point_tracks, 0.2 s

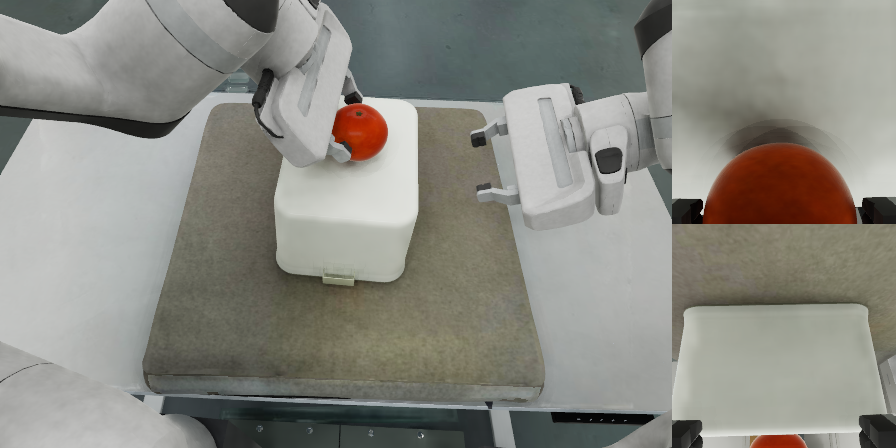R 187 -76 548, -90 17 41, -9 83 -54, 77. L 14 -122 523, 60 52 61, 17 -83 53, 76. Camera 549, 1 -55 -84
0: (590.4, 141.1, 0.499)
1: (479.6, 136.5, 0.574)
2: (486.7, 194.3, 0.522)
10: (280.5, 47.9, 0.449)
11: (353.6, 96.8, 0.548)
12: (341.1, 153.1, 0.497)

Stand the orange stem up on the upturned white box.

0: (590.3, 141.2, 0.499)
1: (479.6, 136.2, 0.575)
2: (486.6, 194.8, 0.522)
10: (261.8, 26.5, 0.432)
11: (340.7, 81.0, 0.532)
12: (325.9, 138.3, 0.480)
